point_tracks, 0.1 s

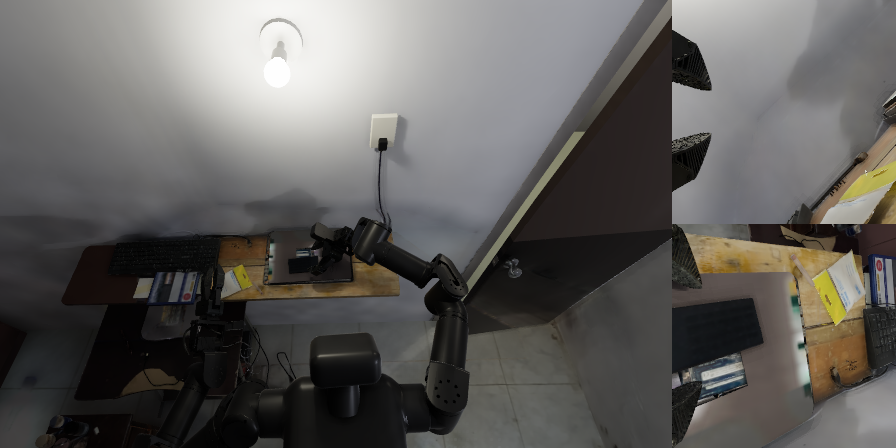R -100 136 1289, -65 35 68, 13 -82 55, 82. L -417 147 1181, -2 -93 37, -76 25 60, 41. Camera 1206, -2 -56 -83
0: (329.6, 250.9, 1.208)
1: (306.8, 272.7, 1.261)
2: (311.6, 248.8, 1.318)
10: (210.2, 302.4, 1.137)
11: (209.3, 268.4, 1.200)
12: (219.1, 265.2, 1.163)

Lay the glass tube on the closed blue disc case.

0: (329.6, 250.9, 1.208)
1: (306.8, 272.8, 1.261)
2: (311.6, 248.7, 1.318)
10: (214.5, 288.2, 1.149)
11: (216.0, 258.5, 1.229)
12: (225.2, 252.9, 1.193)
